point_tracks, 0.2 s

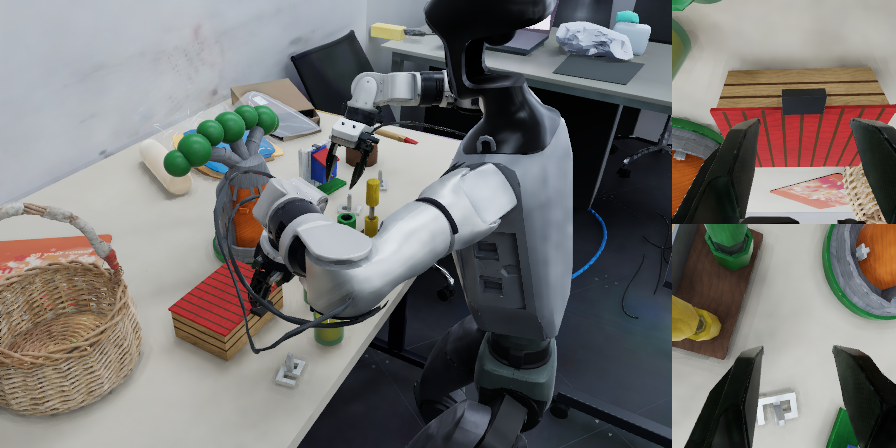R 10 -79 1040, -30 95 11, -93 -32 19, 39. L -95 97 798, -30 69 66, -51 47 -72, 51. Camera 609, 1 -84 -55
0: (361.3, 117.6, 1.026)
1: (356.3, 185.9, 1.034)
2: (326.5, 176.2, 1.046)
10: (289.6, 235.8, 0.718)
11: (252.9, 307.8, 0.772)
12: (283.2, 279.7, 0.823)

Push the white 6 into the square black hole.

0: (356.7, 113.6, 1.033)
1: (358.3, 180.4, 1.066)
2: (328.9, 172.9, 1.075)
10: (289.6, 235.8, 0.719)
11: (252.7, 308.1, 0.772)
12: (283.5, 279.5, 0.824)
